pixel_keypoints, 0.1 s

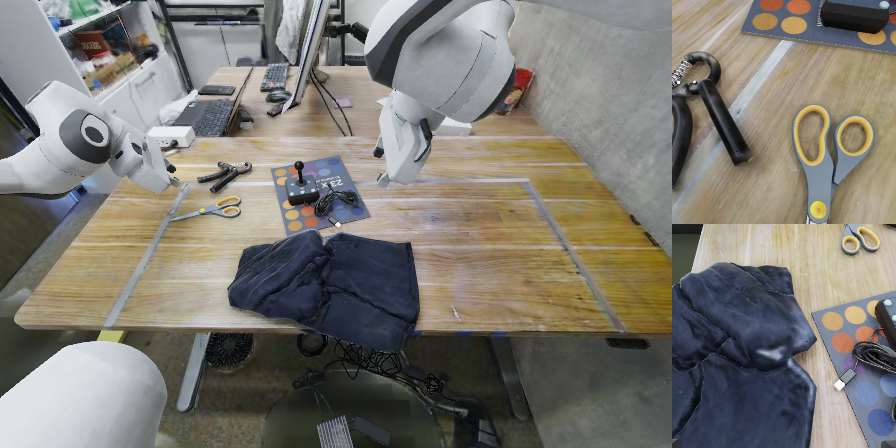R 85 -111 592, -41 63 66, 0 -73 69, 77. L -414 -124 799, 44 40 80, 48 65 -59, 49. Camera 616, -2 -69 -73

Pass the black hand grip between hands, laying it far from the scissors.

R581330500547437496542389503 L312375520357426531343408524
